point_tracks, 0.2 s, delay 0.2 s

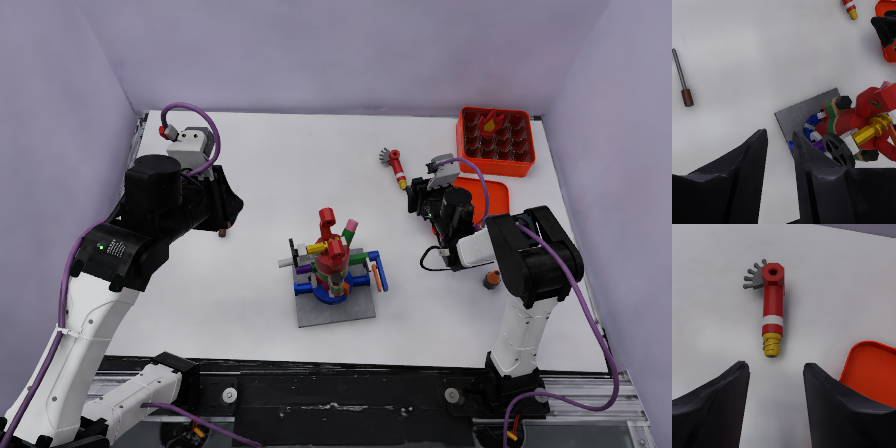R 196 -90 1085, -27 -70 66, 96 -21 16, 38. L -177 -39 773, 35 -43 83, 93 8 -35, 18. Camera 965, 0 -51 -86
0: (439.2, 221.7, 1.006)
1: (406.9, 188.8, 1.080)
2: (429.7, 184.0, 1.090)
10: (188.1, 232.7, 0.673)
11: (241.5, 201.8, 0.766)
12: (222.3, 200.4, 0.779)

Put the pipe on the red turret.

0: (426.8, 214.0, 1.052)
1: (397.3, 180.2, 1.120)
2: (420.0, 175.5, 1.129)
10: (172.6, 223.1, 0.685)
11: (235.3, 190.1, 0.760)
12: (218.3, 183.1, 0.774)
